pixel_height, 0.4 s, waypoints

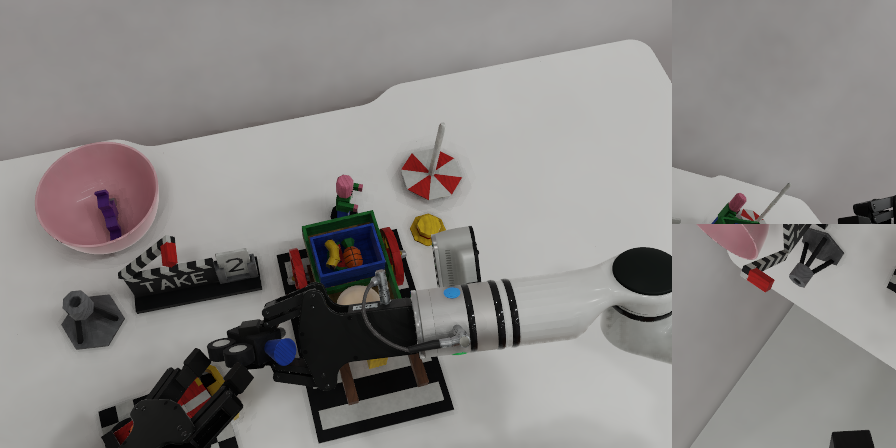R -67 578 185, -99 13 -8, 15 62 -77, 24. L -103 570 156, 56 9 82, 66 -64 -38, 59. Camera 804, 0 89 46, 100 0 0

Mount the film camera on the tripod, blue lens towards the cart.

R258344226500500500476 L226358234500500500501
